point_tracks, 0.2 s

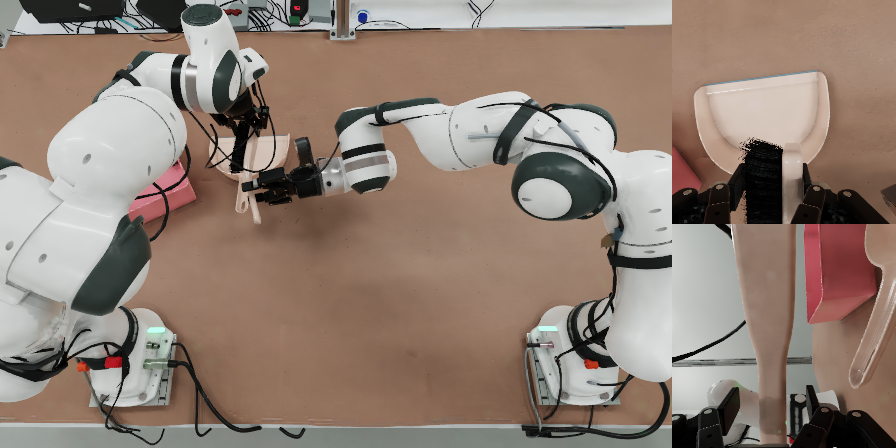R -208 -72 947, -98 20 -7, 1 36 93, 66. L -224 -232 1009, 1 35 94, 100 9 -4, 53. Camera 1036, -1 -36 -93
0: (297.8, 183.7, 0.955)
1: (243.7, 185.5, 0.907)
2: (251.5, 201.2, 0.987)
10: (235.4, 101.3, 0.897)
11: (261.3, 132.9, 1.008)
12: (232.7, 130.7, 1.011)

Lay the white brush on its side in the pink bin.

0: (298.4, 182.7, 0.958)
1: (244.5, 184.0, 0.911)
2: (252.1, 199.7, 0.990)
10: (236.1, 102.7, 0.897)
11: (253.8, 133.9, 1.008)
12: (241.1, 132.9, 1.009)
